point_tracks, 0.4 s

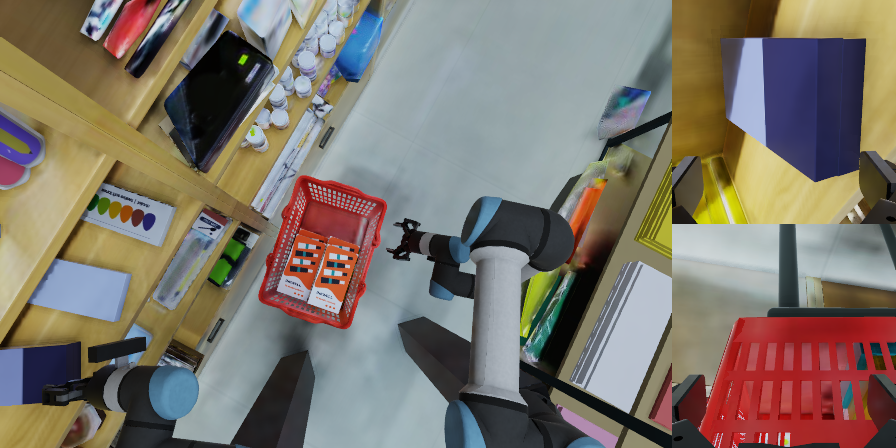R 202 48 1405, -61 -11 79, -30 95 -11, 84. L -500 305 750, -87 14 46, 48 6 88, 81. Camera 889, 0 -11 -99
0: (418.5, 242.2, 1.311)
1: (396.6, 223.6, 1.411)
2: (388.2, 251.4, 1.400)
10: (111.8, 386.7, 0.695)
11: (100.0, 376.2, 0.795)
12: (43.6, 392.2, 0.706)

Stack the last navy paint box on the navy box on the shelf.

0: (419.0, 242.2, 1.310)
1: (397.3, 223.6, 1.411)
2: (388.8, 251.3, 1.399)
10: (113.1, 388.2, 0.691)
11: (101.3, 377.3, 0.791)
12: (44.7, 393.6, 0.703)
